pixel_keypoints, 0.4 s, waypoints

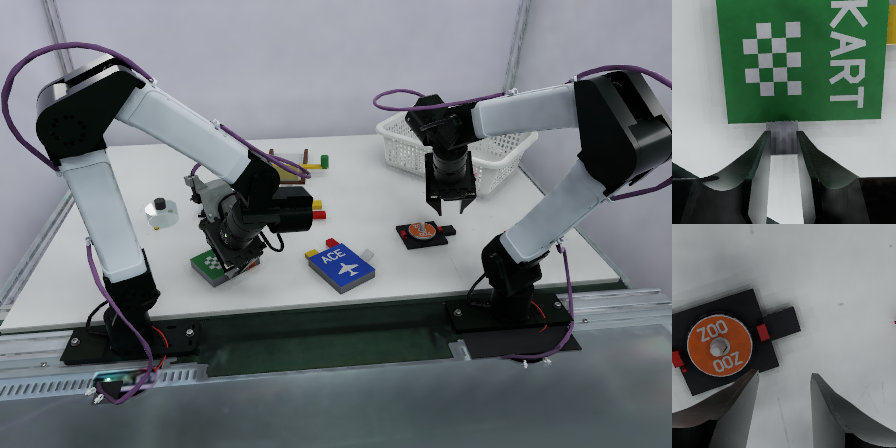R 230 -36 985, 21 32 92, 98 -6 -20, 39. L -192 80 901, -44 35 83, 73 -40 56, 22. Camera 607, 0 -83 -56

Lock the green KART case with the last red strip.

R629449525633466521657471506 L415534500404559497389570503
